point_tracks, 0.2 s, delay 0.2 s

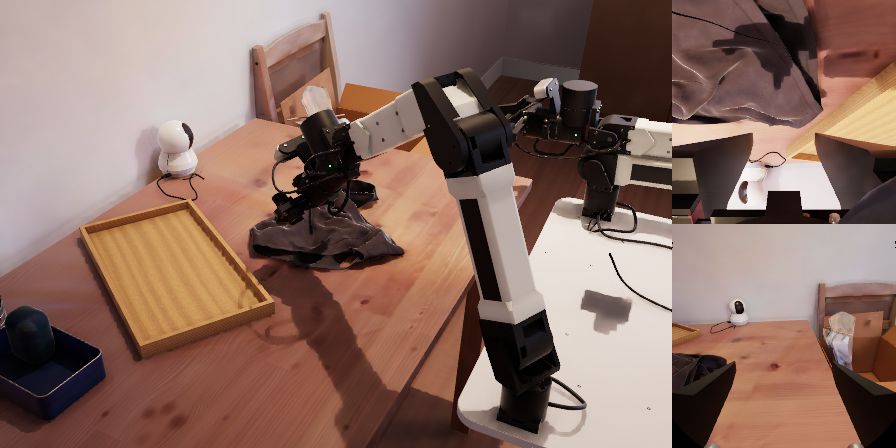R 302 -214 1426, -88 -19 43, 47 -42 78, 88. L -81 -18 1263, -51 44 74, -62 41 -67, 54. Camera 717, 1 -86 -52
0: (546.5, 125.4, 1.375)
1: (477.7, 125.8, 1.385)
2: (494.1, 109.5, 1.468)
10: (323.9, 181.2, 1.174)
11: (276.2, 222.3, 1.238)
12: (303.8, 205.8, 1.288)

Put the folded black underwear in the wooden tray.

10: (276.9, 193.4, 1.177)
11: (241.4, 221.9, 1.270)
12: (279.4, 212.2, 1.299)
